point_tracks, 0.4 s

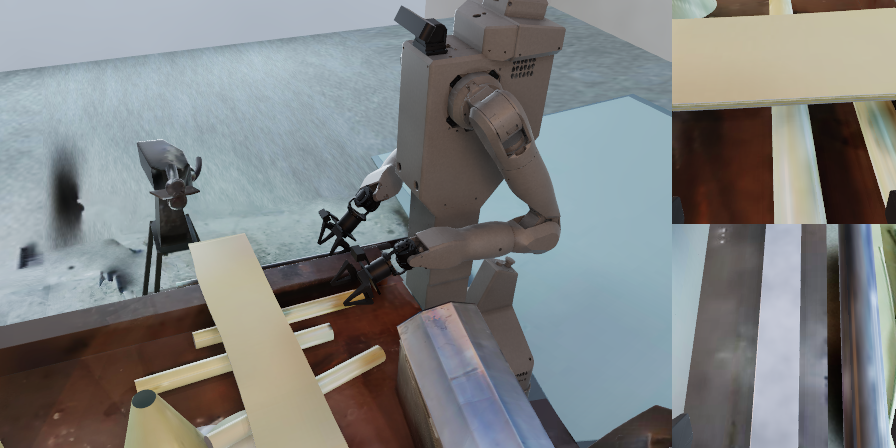R -32 80 2152, -64 75 16, -36 -48 80, 89. L 14 185 1807, -86 50 -8, -36 -49 79, 90. Camera 1343, 0 -83 -56
0: (350.2, 220.9, 2.134)
1: (332.2, 257.5, 2.109)
2: (320.4, 240.4, 2.196)
10: (379.1, 270.1, 1.817)
11: (334.0, 281.0, 1.851)
12: (348.6, 304.1, 1.764)

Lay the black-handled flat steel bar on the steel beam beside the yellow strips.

0: (355.3, 224.7, 2.142)
1: (339.1, 262.3, 2.127)
2: (326.7, 243.8, 2.211)
